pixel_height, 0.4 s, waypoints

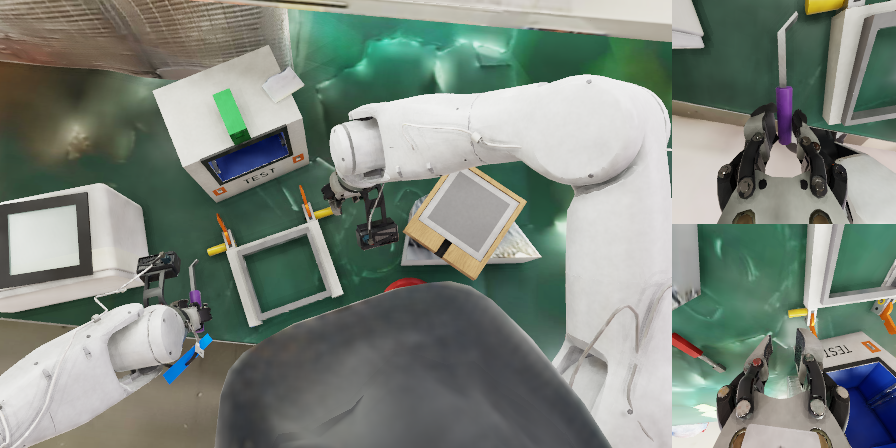R 16 929 243, -12 99 -9, -95 -14 -28, 31. L -266 971 33, 4 98 20, 97 -9 21, 20. Camera 1038, 0 98 21, 100 0 0

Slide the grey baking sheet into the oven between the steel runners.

R348200125498517518501 L223305108488501480480
